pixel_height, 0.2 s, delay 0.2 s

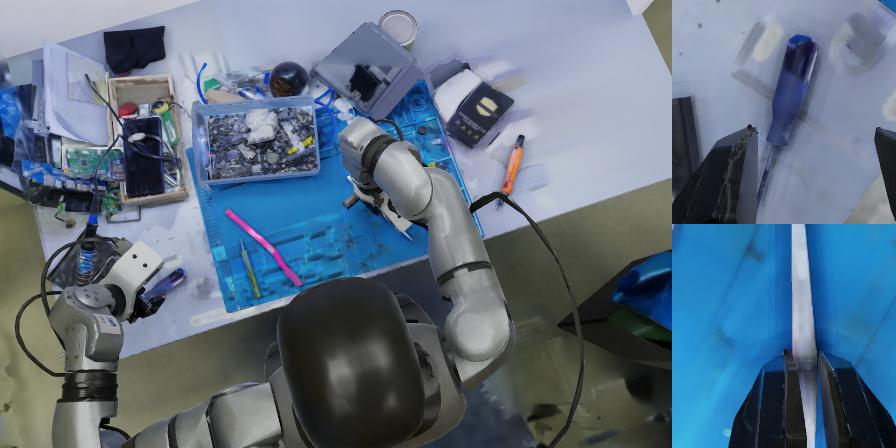R 81 1032 243, 18 96 -19, -74 1 -68, 9. L -285 952 96, 22 94 27, 78 -1 -63, 47. Camera 1045, 0 98 20, 100 0 0

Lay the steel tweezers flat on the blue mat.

R381206040499500500491 L148289093500500500498
